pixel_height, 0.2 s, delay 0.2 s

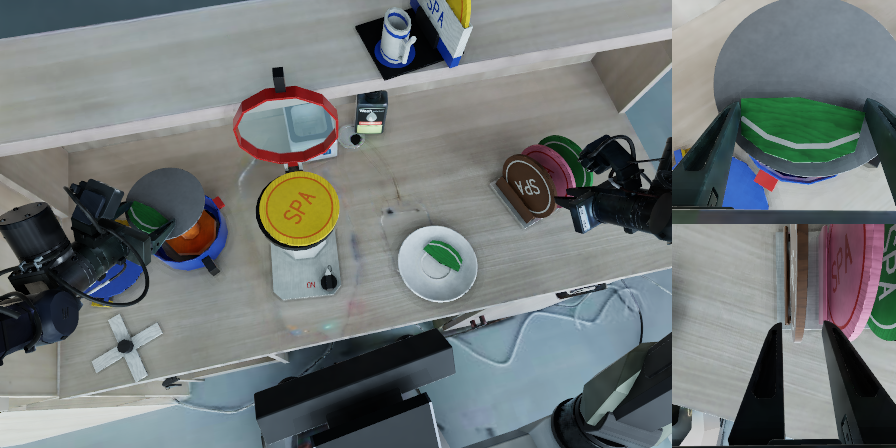R 381 652 300, -29 79 53, 88 0 48, 22. L -297 635 258, 33 56 76, 91 1 -40, 74. Camera 792, 0 93 36, 100 0 0

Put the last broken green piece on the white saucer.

R566196139500500500501 L171215181502502501494
